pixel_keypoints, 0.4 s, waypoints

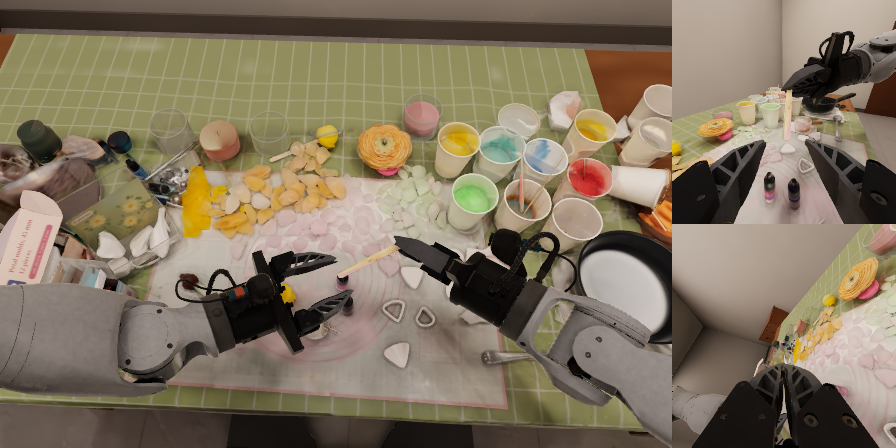R 90 30 608, -77 -46 44, 37 24 90, 1. L 0 77 638, 89 -29 36, 42 81 -40, 47. Camera 748, 0 -44 -90

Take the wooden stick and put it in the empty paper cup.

R649599493567528497569531490 L420625500511614499489549501
